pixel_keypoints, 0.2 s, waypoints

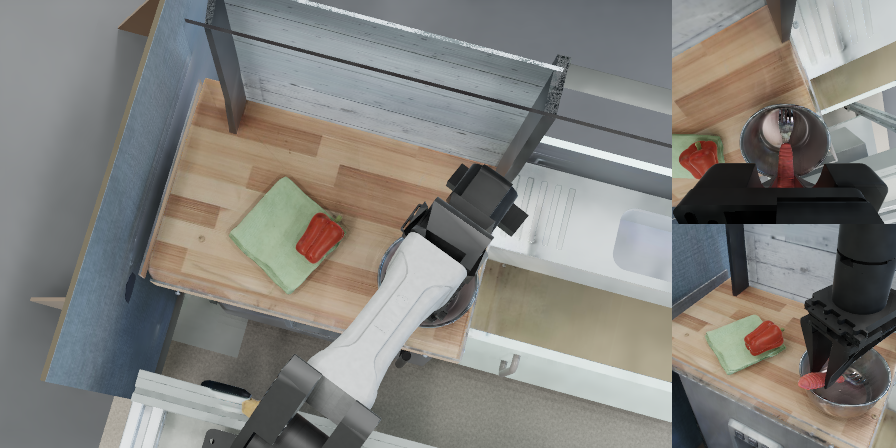R 81 92 1359, 1 18 98, 77 62 -12, 20. Camera 1422, 0 -18 -98

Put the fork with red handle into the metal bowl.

R577599500550593501592644499
